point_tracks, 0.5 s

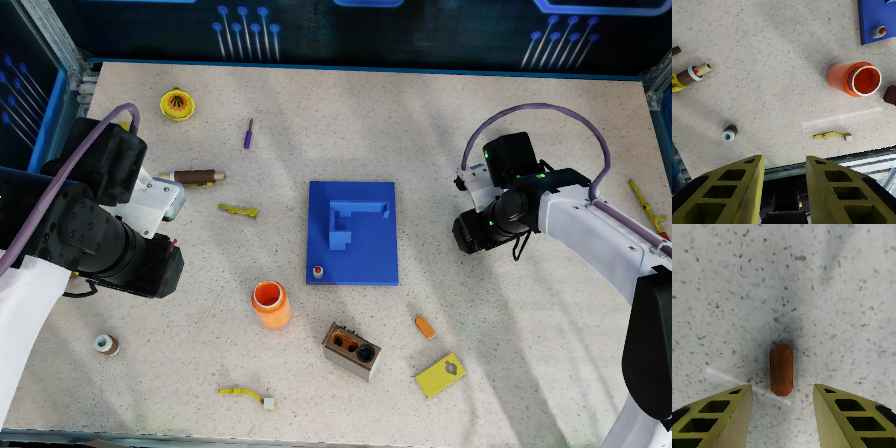R 237 15 873, -10 21 97, 92 -35 17, 38. L -220 58 623, 4 28 96, 97 22 -11, 26. Camera 826, 1 -43 -90
0: (507.5, 217.2, 0.756)
1: (462.0, 239.2, 0.868)
2: (492.2, 227.0, 0.878)
10: (106.3, 248.6, 0.508)
11: (170.5, 276.5, 0.621)
12: (135.1, 267.7, 0.626)

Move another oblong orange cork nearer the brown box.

0: (501.5, 218.2, 0.772)
1: (457.5, 239.2, 0.884)
2: (487.4, 227.1, 0.894)
10: (106.4, 248.5, 0.508)
11: (170.2, 276.5, 0.621)
12: (135.4, 267.9, 0.626)
